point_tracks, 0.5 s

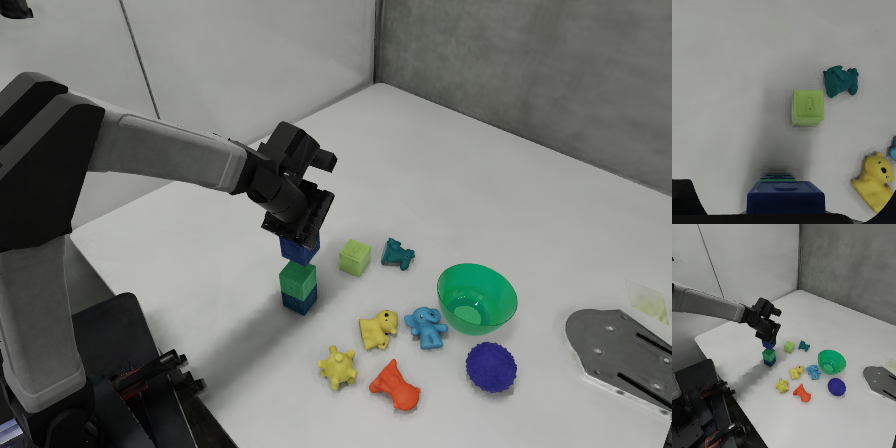R -67 33 747, 27 26 93, 87 34 -35, 47. Camera 718, 0 -73 -69
0: (271.9, 225.4, 0.635)
1: (284.1, 235.7, 0.758)
2: (314.8, 248.5, 0.735)

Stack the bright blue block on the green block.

0: (269.6, 237.1, 0.648)
1: (291.0, 250.9, 0.763)
2: (300.7, 255.1, 0.755)
